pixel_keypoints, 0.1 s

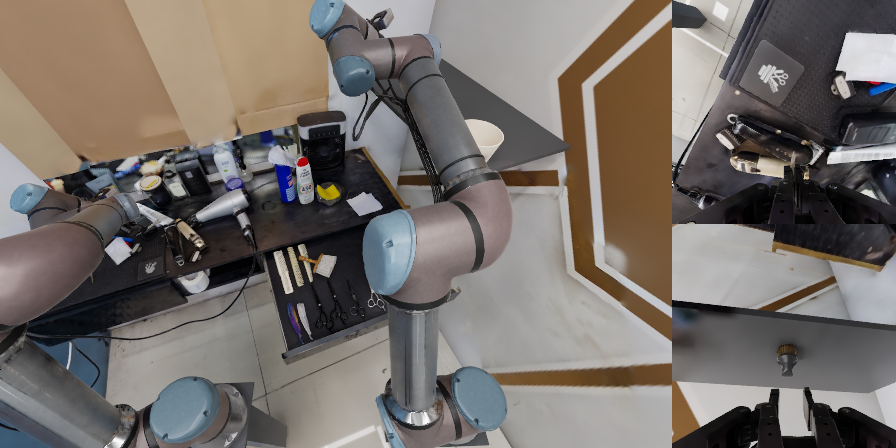R 190 -410 795, 69 2 72, -53 -66 53, 26. L -659 15 981, 29 25 92, -80 -46 38, 3. Camera 921, 0 -63 -78

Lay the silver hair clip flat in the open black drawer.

R543250500573282503564274497 L310471508344489498345493500
